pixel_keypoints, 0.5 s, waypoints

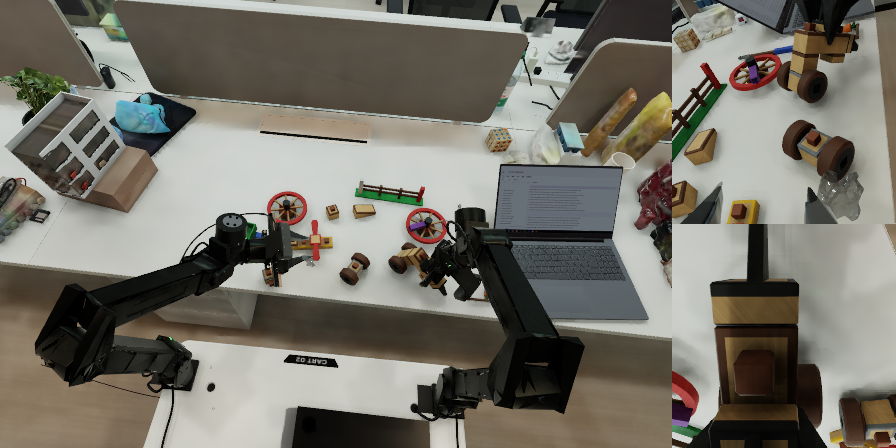R 229 102 883, -27 27 92, -70 60 -39, 31. L -70 56 831, 92 -3 39, 13 97 -23, 41. Camera 888, 2 -52 -85

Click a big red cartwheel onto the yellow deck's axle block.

R617551517591559508587566521 L419541500472557499469515501
